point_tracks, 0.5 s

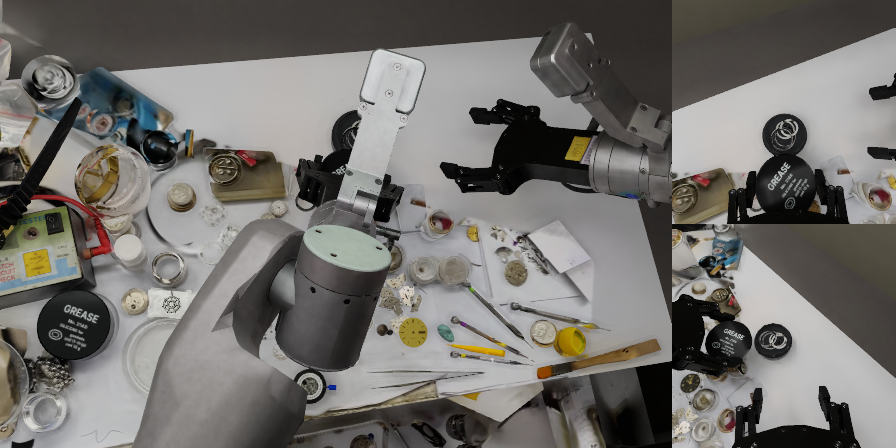R 136 -81 692, -73 -18 66, 48 -82 30, 63. L 15 -47 691, 7 -39 92, 96 27 4, 64. Camera 702, 12 -27 -96
0: (585.9, 157.5, 0.612)
1: (453.4, 176.5, 0.679)
2: (487.8, 112.0, 0.704)
10: (343.6, 222.6, 0.581)
11: (390.7, 188.4, 0.693)
12: (310.3, 165.7, 0.689)

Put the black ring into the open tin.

0: (610.2, 162.3, 0.617)
1: (473.6, 186.8, 0.679)
2: (505.6, 113.8, 0.706)
10: (344.7, 219.8, 0.582)
11: (371.9, 180.5, 0.693)
12: (330.7, 168.9, 0.691)
